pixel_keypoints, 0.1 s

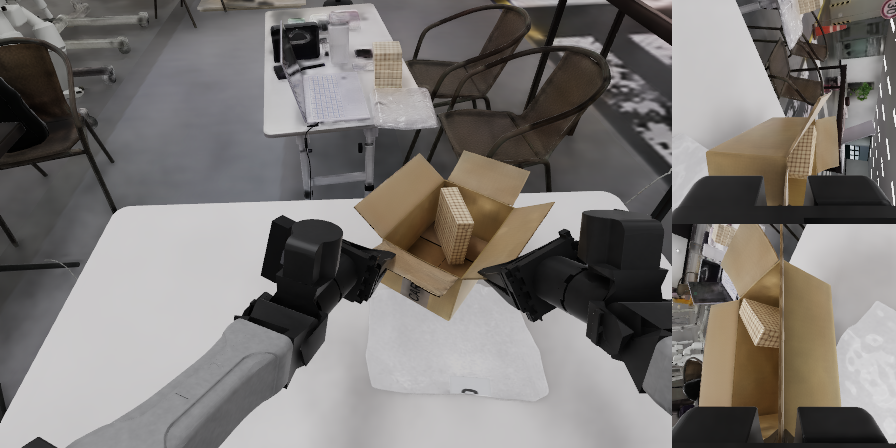R 212 71 591, -15 -18 97, 46 86 24, 2. L 80 52 627, 43 -33 84, 25 -85 -46, 4. Camera 655, -3 -72 -70

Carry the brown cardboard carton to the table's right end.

R722616531661565524666579523 L544613519568545520565561516
